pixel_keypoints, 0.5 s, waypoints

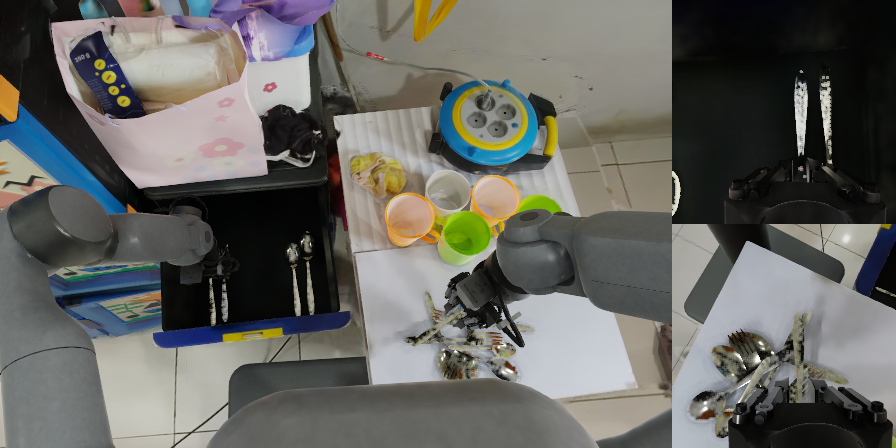R 202 165 919, -14 44 88, -55 -78 30, 24. L -263 123 1237, 8 36 93, -100 8 5, 17. Camera 976, 0 -36 -93

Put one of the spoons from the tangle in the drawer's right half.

R632615538617662533600628534 L364542449372568454391566454
